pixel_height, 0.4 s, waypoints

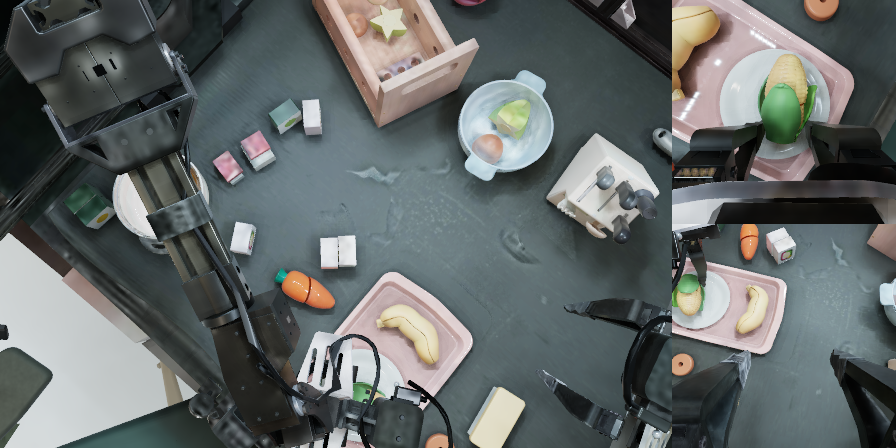R 212 542 -48, -64 70 32, 44 -1 90, 63. L -3 703 -131, 29 94 -16, -18 -11 -98, 37. Camera 731, -1 99 13, 100 1 0

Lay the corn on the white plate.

R561343189500500500501 L346398030499499499514
